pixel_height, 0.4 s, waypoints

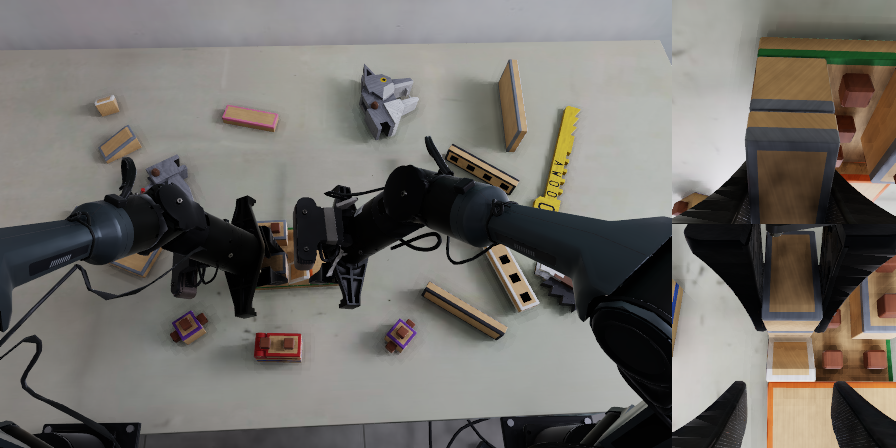R -10 636 252, -50 87 0, -6 -4 100, 44. L -71 659 250, 50 86 8, -7 -5 100, 31. Camera 717, 2 90 44, 100 -2 0

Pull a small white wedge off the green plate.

R302270042501500500499 L276268059500500500469
